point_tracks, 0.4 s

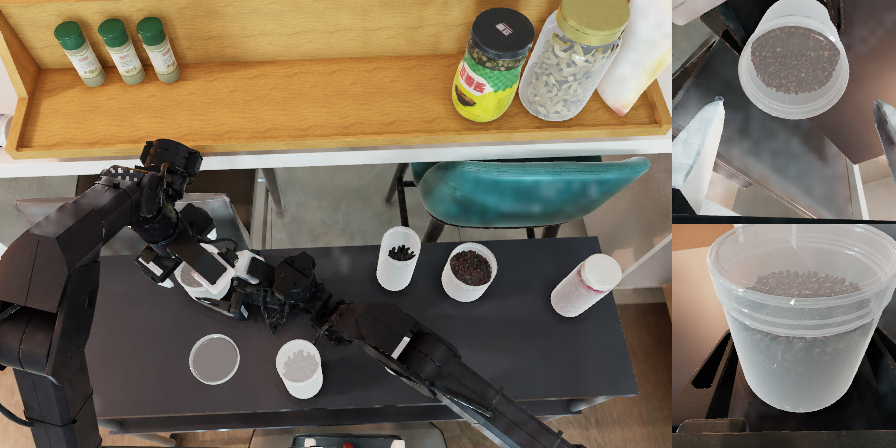R -217 92 960, -97 -15 19, 22 -88 42, 77. L -225 53 873, 7 38 92, -62 74 -25, 89. Camera 776, -1 -45 -89
0: (275.8, 290.0, 0.938)
1: (200.1, 304.5, 0.940)
2: (218.1, 252.1, 0.981)
10: (164.4, 230.1, 0.762)
11: (167.0, 285.0, 0.859)
12: (215.1, 232.4, 0.887)

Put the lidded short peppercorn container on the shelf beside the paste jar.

0: (274.4, 287.6, 0.924)
1: (201.7, 290.5, 0.936)
2: (212.5, 259.8, 0.960)
10: (144.1, 240.4, 0.720)
11: (175.6, 295.7, 0.821)
12: (186.9, 224.9, 0.849)
